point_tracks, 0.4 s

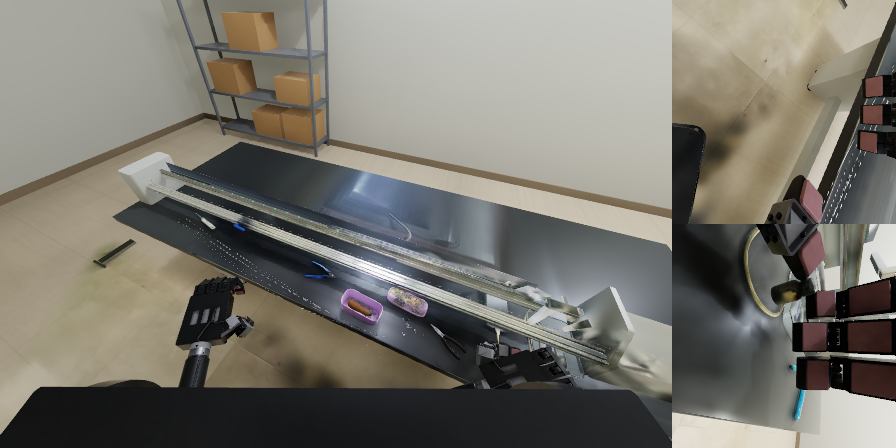R 563 383 664, 48 -69 54, 86 24 -46, 13, tips -21 94 158, -31 116 145, -40 123 110, -37 142 86. L -308 289 732, 68 -16 71, 73 21 -65, 90, tips -28 -96 160, 5 -190 194, 4 -213 168, 3 -230 137. Base. Camera 801, 0 -71 -70
0: (528.5, 401.6, 0.600)
1: (522.6, 353.0, 0.672)
2: (536.9, 358.8, 0.657)
3: (-0.021, 0.094, 0.158)
4: (-0.031, 0.116, 0.145)
5: (-0.040, 0.123, 0.110)
6: (-0.037, 0.142, 0.086)
10: (198.1, 332.9, 0.646)
11: (248.0, 322.7, 0.696)
12: (232.3, 306.5, 0.768)
13: (-0.028, -0.096, 0.160)
14: (0.005, -0.190, 0.194)
15: (0.004, -0.213, 0.168)
16: (0.003, -0.230, 0.137)
base: (0.000, 0.000, 0.000)

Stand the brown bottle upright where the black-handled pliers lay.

0: (527.8, 412.8, 0.582)
1: (518.7, 360.9, 0.658)
2: (532.7, 366.3, 0.645)
3: (-0.021, 0.093, 0.158)
6: (-0.037, 0.143, 0.086)
10: (198.1, 332.9, 0.647)
11: (248.0, 322.7, 0.696)
12: (232.4, 306.5, 0.768)
13: (-0.027, -0.096, 0.160)
15: (0.004, -0.213, 0.167)
base: (0.000, 0.000, 0.001)
